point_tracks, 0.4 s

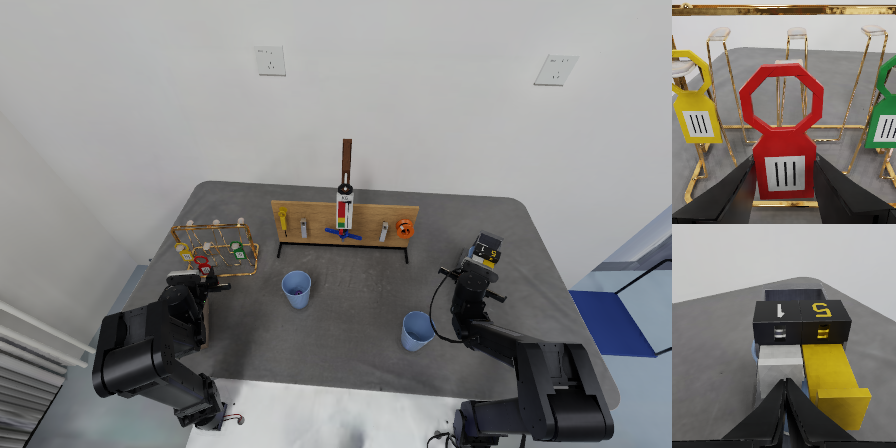R 400 129 831, 52 -43 74, 84 41 -35, 0. L -388 138 862, -12 -55 83, 99 -8 9, 34. Camera 845, 1 -67 -75
0: (467.8, 294.3, 0.743)
1: (471.9, 267.4, 0.835)
2: (478.9, 270.7, 0.828)
10: (194.0, 301.6, 0.763)
11: (214.9, 269.7, 0.864)
12: (196.3, 271.3, 0.859)

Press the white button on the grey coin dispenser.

0: (468.1, 293.3, 0.743)
1: (471.8, 265.9, 0.835)
2: (478.8, 269.1, 0.828)
10: (178.1, 317.5, 0.666)
11: (203.0, 287.6, 0.781)
12: (184.8, 289.2, 0.774)
